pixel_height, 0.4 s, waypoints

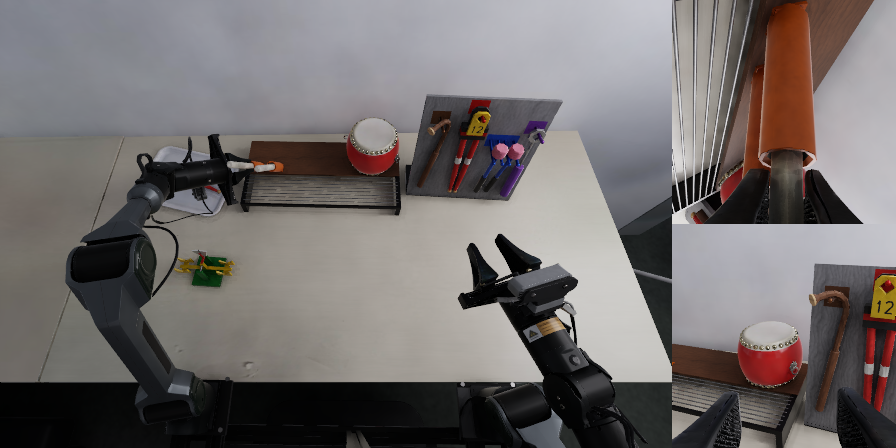R 236 537 226, -29 14 95, 96 0 29, 44. L -236 709 523, 60 56 57, -23 -56 80, 14. Camera 850, -2 89 45, 100 2 0

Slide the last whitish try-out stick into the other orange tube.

R489249314500500500499 L246166140501499500486
